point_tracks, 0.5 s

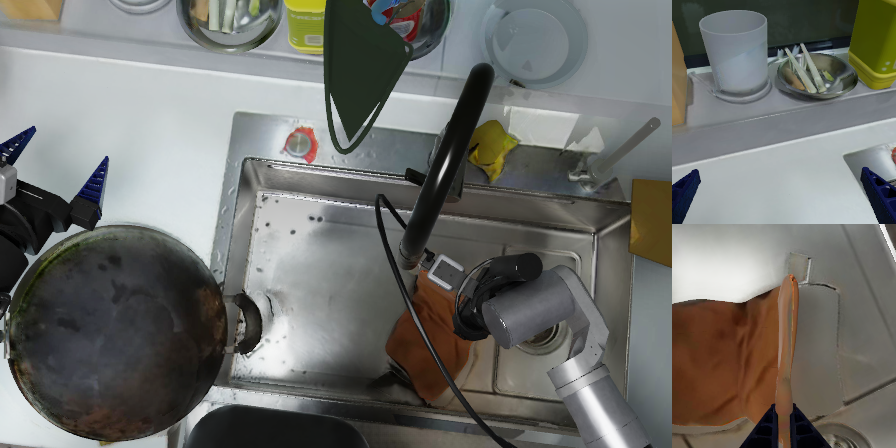R 208 122 1337, -23 4 97, 54 -82 16, 9. L -343 -98 1066, 38 -80 46, 92 38 -10, 103. Camera 1448, 0 -20 -98
0: (497.5, 304.4, 1.220)
1: (461.6, 308.3, 1.334)
2: (471.1, 293.0, 1.339)
10: (14.9, 223.0, 1.010)
11: (110.3, 165.4, 1.060)
12: (24.2, 129.8, 1.072)

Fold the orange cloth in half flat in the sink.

0: (476.2, 340.5, 1.195)
1: (440.9, 342.4, 1.308)
2: (447.4, 331.6, 1.313)
